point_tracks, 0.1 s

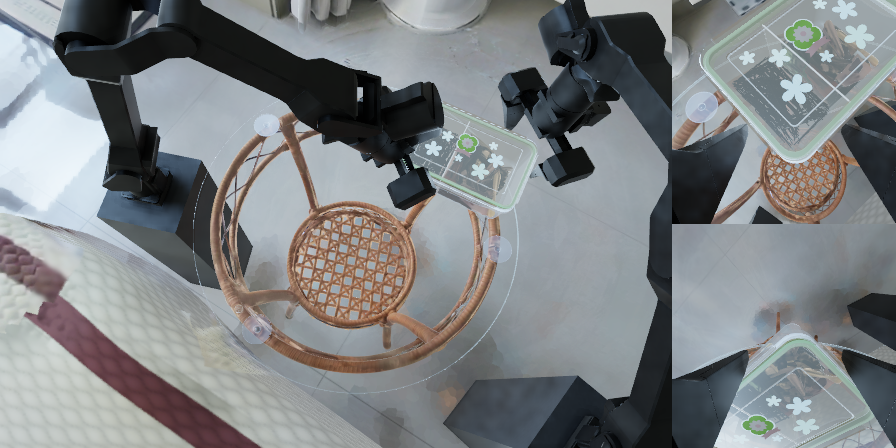R 302 -120 740, -6 36 93, 32 89 -32, 86. L 120 -107 740, 51 10 85, 33 89 -31, 86. Camera 721, 0 -33 -94
0: (561.1, 105.6, 0.628)
1: (508.0, 123.1, 0.757)
2: (537.5, 178.0, 0.723)
10: (377.9, 138.5, 0.638)
11: (423.0, 186.4, 0.724)
12: (398.1, 130.9, 0.756)

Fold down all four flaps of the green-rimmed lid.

0: (566.6, 102.7, 0.629)
1: (512.7, 120.4, 0.758)
2: (543.4, 175.0, 0.725)
10: (385.1, 138.4, 0.637)
11: (429.8, 185.4, 0.723)
12: (403.9, 130.3, 0.756)
